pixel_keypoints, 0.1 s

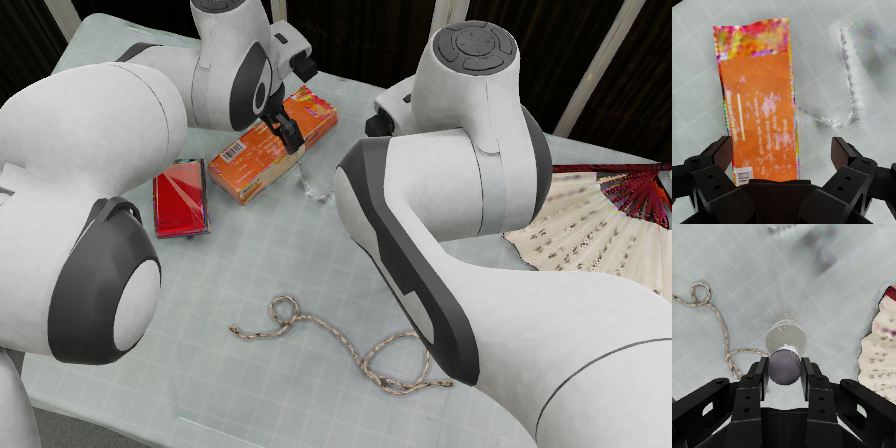R 113 -15 848, 0 40 91, 82 -52 23, 28. L -99 -152 1080, 11 36 93, 64 69 -35, 85. Camera 1028, 0 -41 -91

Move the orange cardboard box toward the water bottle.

R601415500582488504594476496 L426287504458381504417324502
